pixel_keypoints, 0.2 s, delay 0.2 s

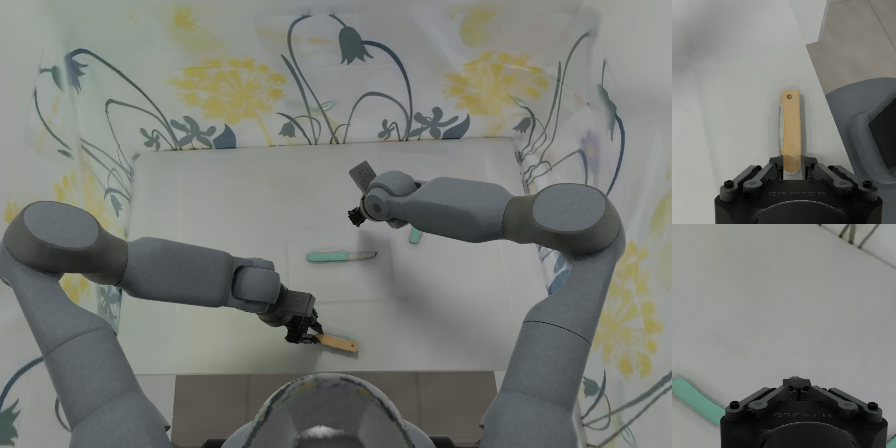R 54 -23 1296, -17 9 98, 82 -54 19, 0. L -36 254 1203, 40 48 78, -26 88 -41, 19. Camera 1237, 2 -41 -91

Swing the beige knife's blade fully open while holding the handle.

R533477503516490501521482502 L461602517484635521485622514
